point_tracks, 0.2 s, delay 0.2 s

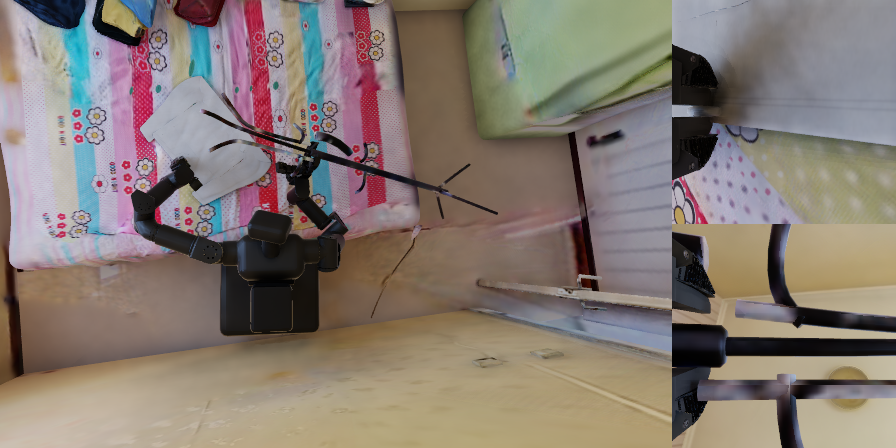R -81 -326 1865, 44 -40 -80, 13 91 -39, 45. L -797 -310 2138, -42 -27 87, -74 66 -15, 9. Camera 2223, 15 -8 -98
0: (306.9, 163.7, 1.961)
1: (316.6, 143.3, 1.878)
2: (318.4, 155.9, 1.852)
10: (180.0, 166.0, 2.034)
11: (175.2, 164.2, 2.136)
12: (179.9, 160.5, 2.141)

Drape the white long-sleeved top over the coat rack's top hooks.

0: (306.8, 163.7, 1.960)
1: (317.1, 147.7, 1.867)
2: (317.6, 151.6, 1.859)
10: (180.3, 167.7, 2.038)
11: (176.4, 165.7, 2.141)
12: (179.6, 163.2, 2.144)
